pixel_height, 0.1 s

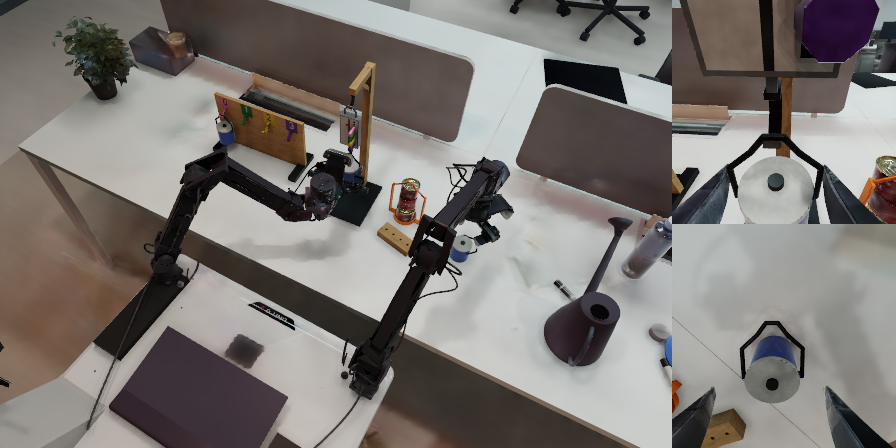R 360 1091 797, 4 100 1, 40 -1 -92, 81. L 34 995 960, 41 7 91, 91 0 -41, 65. Camera 1189, 0 80 60, 100 0 0

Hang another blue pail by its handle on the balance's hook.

R469233098500500500501 L349169179500500503458
